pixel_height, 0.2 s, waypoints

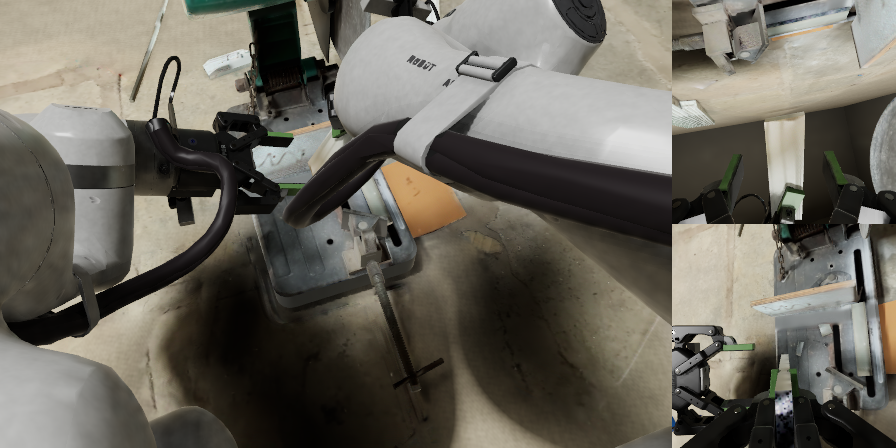R -2 506 453, -50 79 36, 86 42 29, 11. L -72 558 434, 85 44 27, -23 -14 96, 75. Camera 846, -2 86 52, 100 3 0

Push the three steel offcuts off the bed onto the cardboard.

R349131317501500492489 L260163321499499507499
